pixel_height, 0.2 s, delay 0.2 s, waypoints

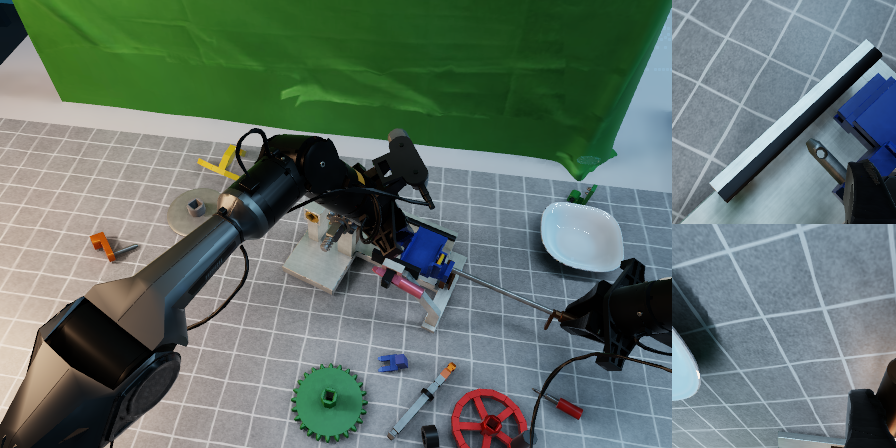R 320 597 265, -33 90 27, -46 10 -88, 15. L 90 554 388, 58 80 16, 29 -1 -96, 18. Camera 661, 0 82 58, 100 0 0

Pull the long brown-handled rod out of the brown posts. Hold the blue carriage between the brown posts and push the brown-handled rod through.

R576321064500500499485 L400224111500501501482
